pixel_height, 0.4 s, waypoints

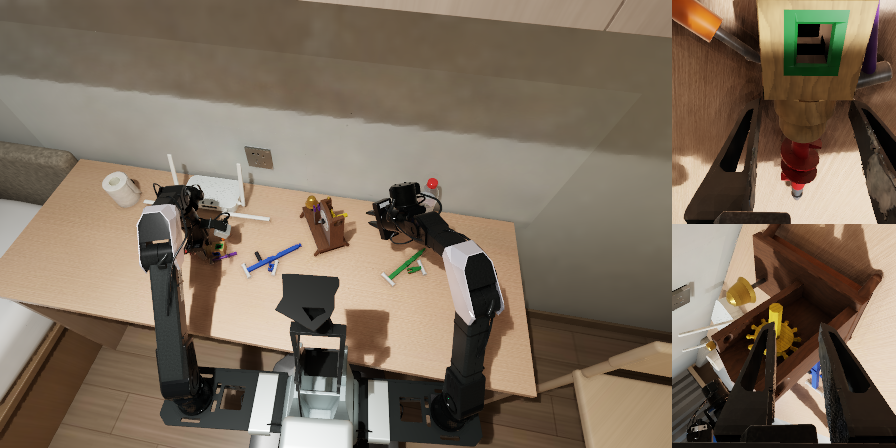R 113 826 575, -48 69 54, 28 71 -65, 23. L -399 970 546, 6 99 -9, 7 -10 -99, 50. Camera 989, 1 83 56, 100 -2 0

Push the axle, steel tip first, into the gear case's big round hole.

R371218163500500500501 L206250020500500500459
